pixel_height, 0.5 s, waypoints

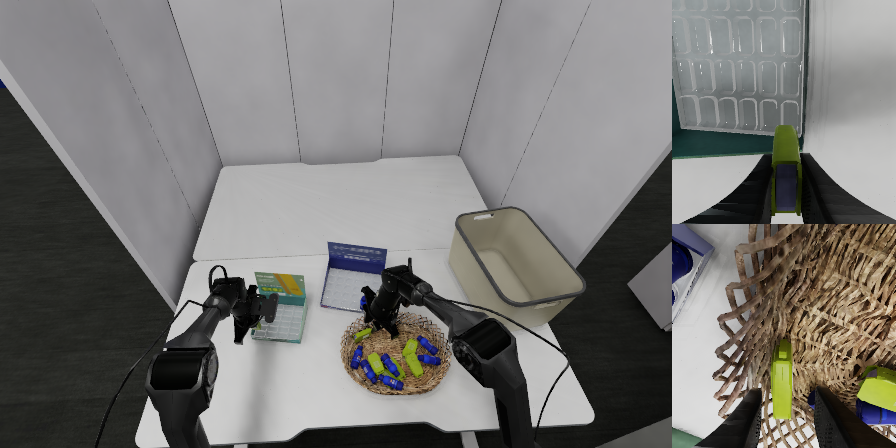R 79 905 466, -25 97 -6, 45 6 -89, 30. L -265 891 471, 2 99 13, -11 13 -98, 14. Camera 994, -2 72 69, 100 3 0

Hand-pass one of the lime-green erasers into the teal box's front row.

R368331053500500500499 L257329060501500500486
